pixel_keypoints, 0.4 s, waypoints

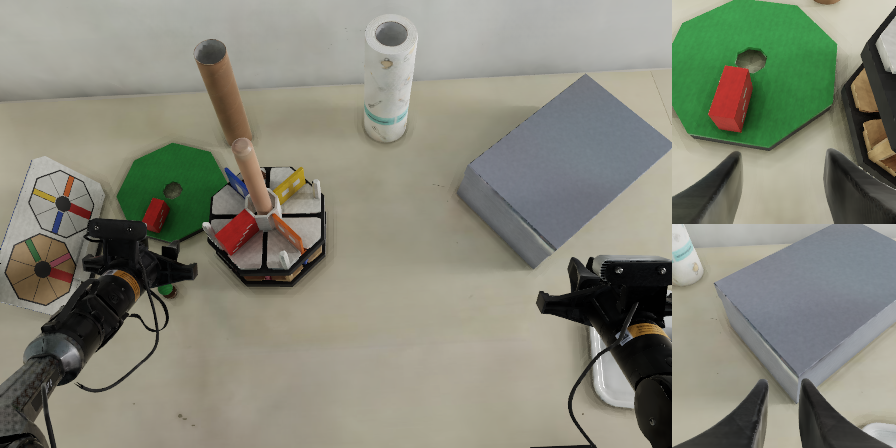R 328 59 679, 0 -52 86, 100 2 1, 17. L -283 38 821, 7 -36 93, 100 8 -5, 45. Camera 865, -2 -39 -92

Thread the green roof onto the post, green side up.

R791661500735566500759567500 L256560556321514538282499544
